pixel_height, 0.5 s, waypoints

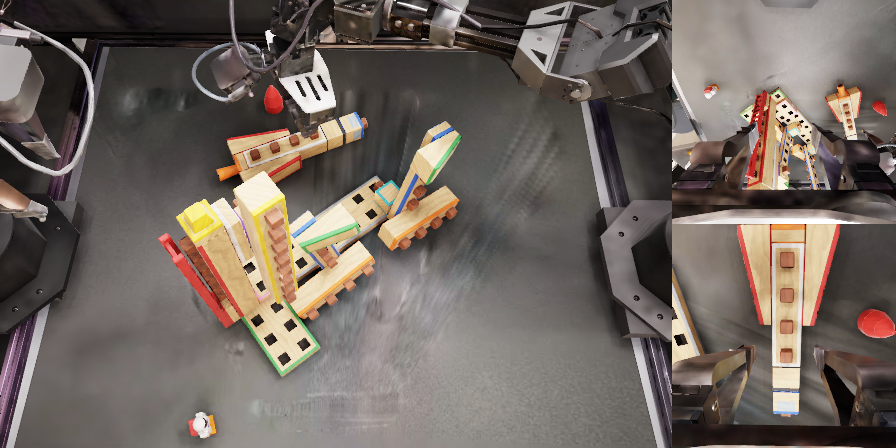R -51 643 458, -12 99 -10, -40 4 92, 48. L -278 443 246, 31 95 1, -1 -1 100, 53. Camera 729, 0 91 41, 100 0 0

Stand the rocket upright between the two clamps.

R305124070513500487501 L041180286500500500501
